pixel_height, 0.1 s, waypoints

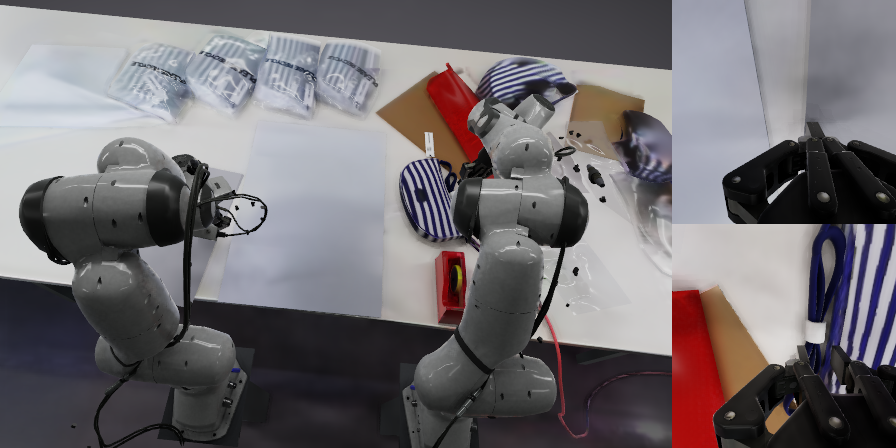R 443 1050 707, -30 95 -8, -92 -31 -25, 32. L -347 1101 555, 0 100 0, -98 0 22, 0. Camera 1126, 2 88 47, 100 -2 0

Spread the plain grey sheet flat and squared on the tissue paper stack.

R466183076501501500500 L216229026500500499530
